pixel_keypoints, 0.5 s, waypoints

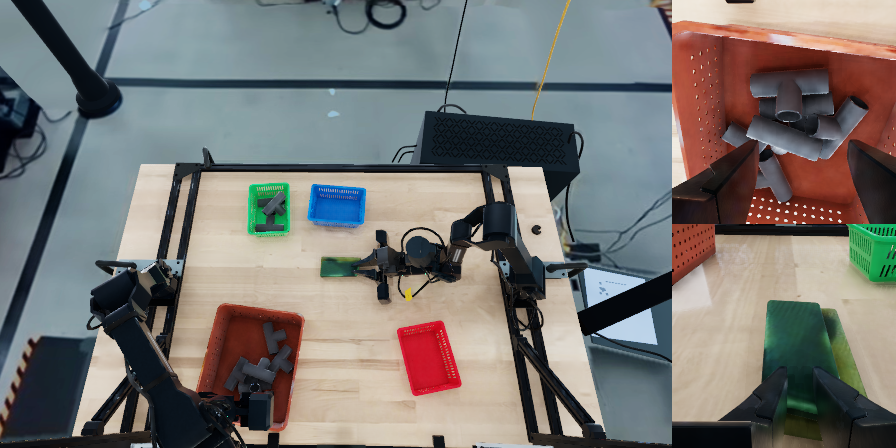R 52 118 1057, -96 10 27, 2 -91 42, 13. L -202 363 813, 10 26 96, -99 3 10, 45. Camera 1031, 0 -43 -90

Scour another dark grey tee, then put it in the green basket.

R565561500520574505520561502 L402771623404749607434750610
